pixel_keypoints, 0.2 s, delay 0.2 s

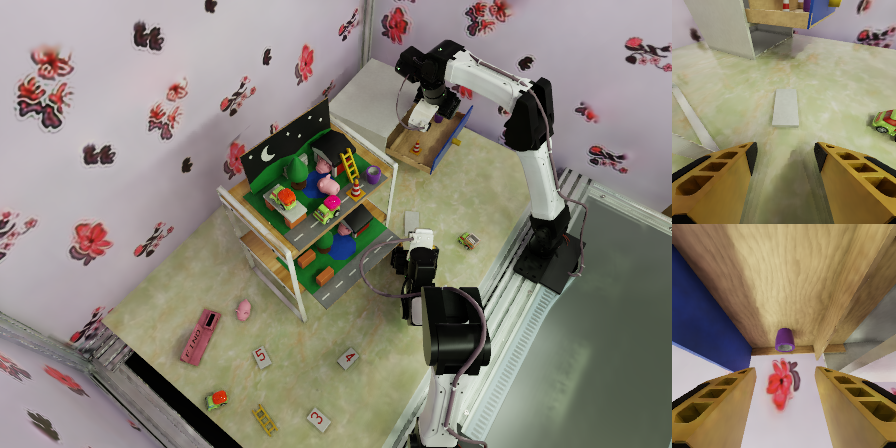R 285 -327 1207, 30 10 95, -80 -51 31, 57. L 201 59 1123, 8 -53 84, 100 8 -5, 59. Camera 1024, 0 -52 -86

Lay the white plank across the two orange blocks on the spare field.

R598301500614336499588316501 L581553534593513530561511529
